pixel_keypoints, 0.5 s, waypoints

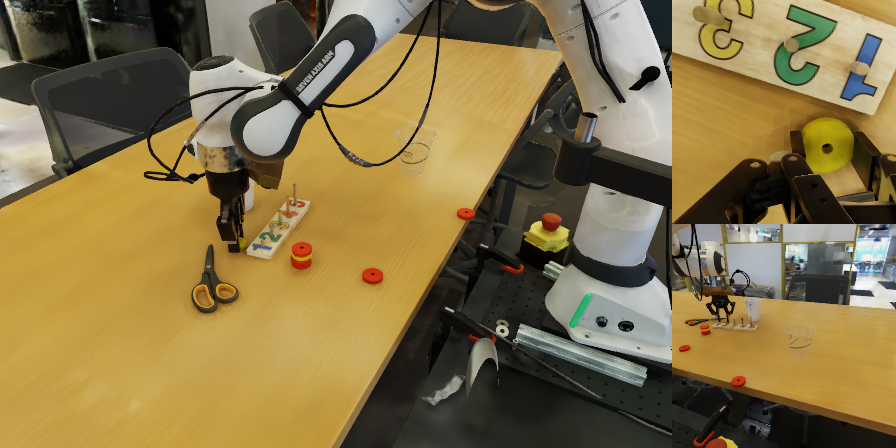R -195 33 1002, 0 84 55, -2 55 -84, 37. Camera 587, 0 -84 -54

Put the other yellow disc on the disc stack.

R421406440428484440423504447
